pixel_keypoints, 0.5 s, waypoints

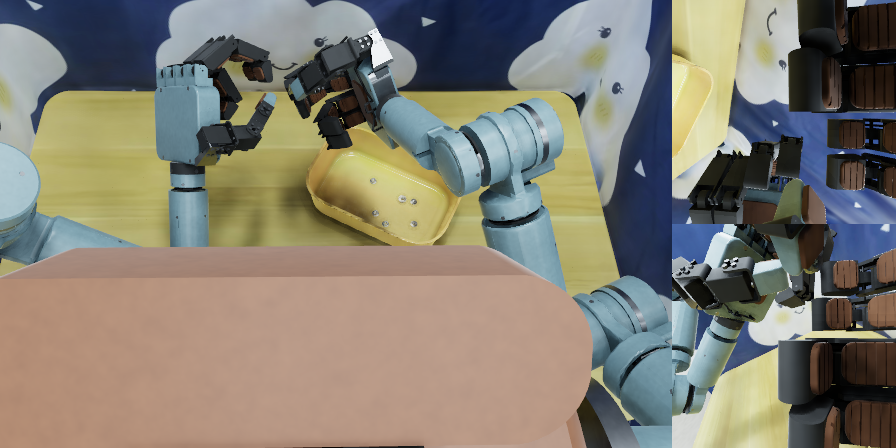R -60 -169 717, -95 30 -6, 11 14 -98, 8, tips -70 -82 99, -71 -103 107, -45 -104 99, -14 -81 62, 5 -92 53. L -86 -178 704, 80 -16 57, -25 -97 7, 18, tips -71 83 100, -69 108 104, -47 120 105, -12 82 61, 8 92 53. Camera 846, 1 -44 -90

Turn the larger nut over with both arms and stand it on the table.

R544262502457308503458306509t500500500i500499501m500500500l500500500 L339280516424272526429318525t500500500i500500500m500499499r500500500l500500500
